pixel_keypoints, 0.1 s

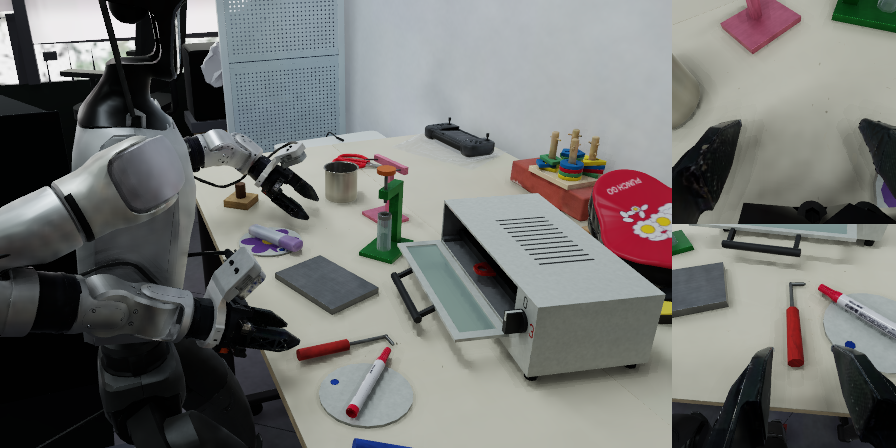R -64 137 784, 82 22 53, 44 37 -82, 39. L -53 -36 1213, 79 60 9, -22 42 -88, 83. Camera 510, 0 -91 -42

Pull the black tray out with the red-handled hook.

R372652515449650516468689512 L424417500
